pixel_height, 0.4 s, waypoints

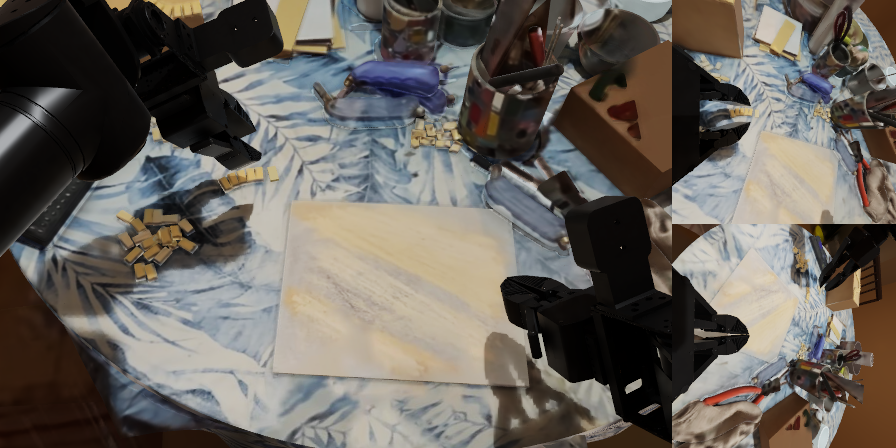R 182 607 306, -29 70 65, 91 0 41, 0. L -106 603 498, 35 89 27, 25 19 -95, 29. Camera 697, 0 84 54, 100 0 0

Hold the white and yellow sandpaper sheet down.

done
